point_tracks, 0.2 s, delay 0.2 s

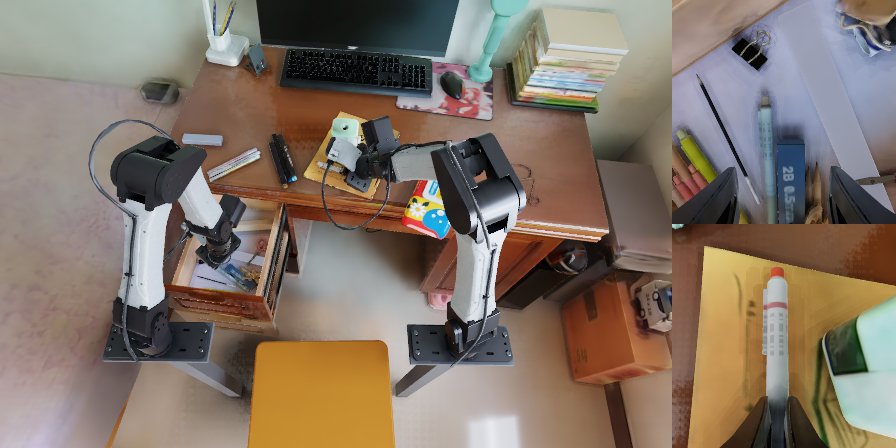R 22 -135 994, -51 -3 86, 37 -91 18, 10. L -324 85 1084, -26 32 91, 61 -67 42, 45. Camera 824, 1 -50 -87
0: (372.5, 166.5, 0.890)
1: (342.4, 176.2, 0.991)
2: (346.7, 165.6, 0.996)
10: (218.6, 242.8, 0.975)
11: (227.5, 246.7, 1.098)
12: (210.2, 263.3, 1.071)

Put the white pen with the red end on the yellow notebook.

0: (372.6, 165.8, 0.889)
1: (341.6, 178.3, 0.988)
2: (347.9, 162.7, 0.996)
10: (219.9, 244.3, 1.003)
11: (224.7, 253.7, 1.117)
12: (218.0, 260.2, 1.106)
